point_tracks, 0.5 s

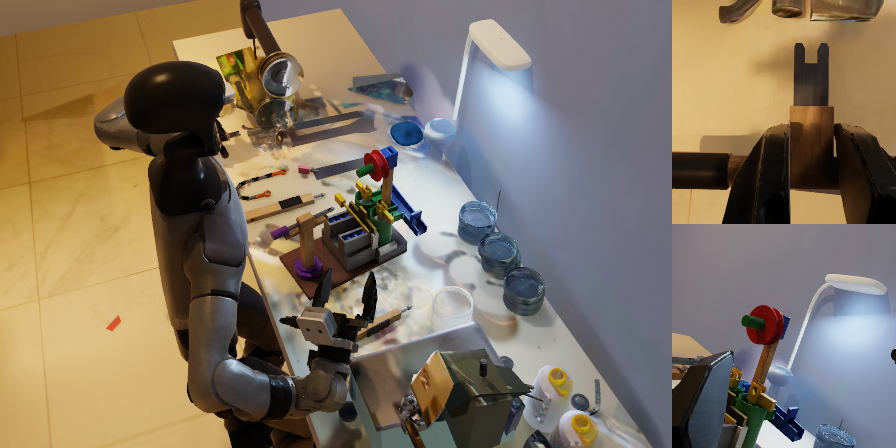R 21 82 1014, 20 -93 30, 88 4 -48, 69. L -261 -205 1508, 43 43 79, 42 68 -60, 18. Camera 1028, 0 -67 -75
0: (333.3, 354.3, 0.978)
1: (324.3, 274.9, 1.035)
2: (375.4, 279.3, 0.992)
10: (190.5, 104.3, 1.412)
11: (224.7, 139.6, 1.496)
12: (219.5, 129.8, 1.519)

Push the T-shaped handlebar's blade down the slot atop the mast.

0: (333.4, 354.3, 0.978)
1: (324.0, 274.9, 1.035)
2: (375.8, 279.3, 0.992)
10: (202.8, 104.9, 1.403)
11: (231.6, 143.8, 1.486)
12: (230.0, 138.4, 1.499)
